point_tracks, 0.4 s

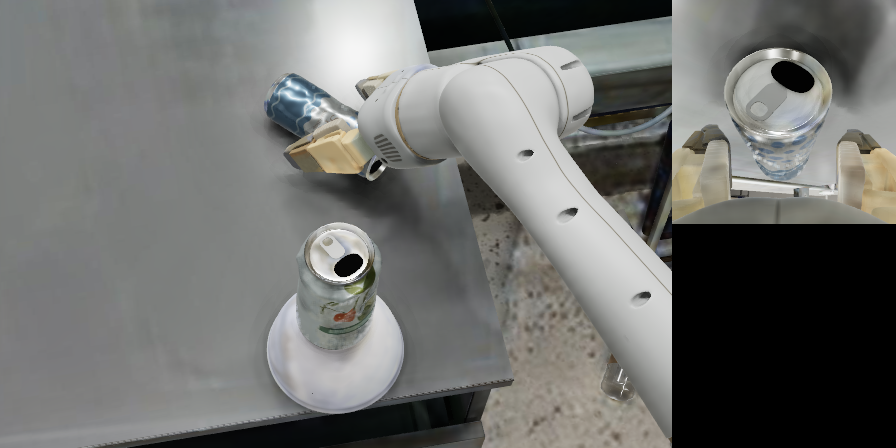R -6 -100 1089, -55 0 84, -60 70 -39, 93. Camera 938, 0 -49 -87
0: (401.4, 113.3, 0.988)
1: (363.1, 86.5, 1.111)
2: (294.5, 161.2, 1.067)

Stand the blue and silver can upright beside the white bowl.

0: (400.3, 114.1, 0.990)
1: (355.6, 95.2, 1.108)
2: (301.9, 154.0, 1.074)
